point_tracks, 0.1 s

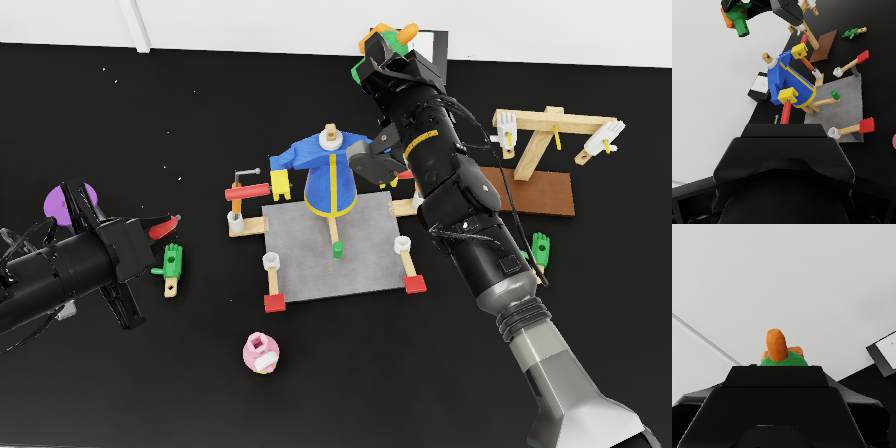R 63 -195 668, -27 -84 47, 64 20 74, 49. L -195 6 641, 62 -36 70, 32 93 20, 13. Camera 824, 1 -49 -87
0: (425.6, 136.1, 0.612)
1: (372.2, 43.5, 0.642)
2: (406.4, 68.4, 0.694)
10: (58.2, 274.7, 0.557)
11: (166.5, 243.4, 0.644)
12: (155.2, 215.7, 0.638)

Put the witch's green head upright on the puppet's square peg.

0: (400.7, 135.1, 0.587)
1: (362.8, 48.7, 0.637)
2: (381.4, 55.5, 0.652)
10: (58.2, 274.8, 0.557)
11: (164.2, 237.9, 0.643)
12: (157.5, 221.3, 0.639)
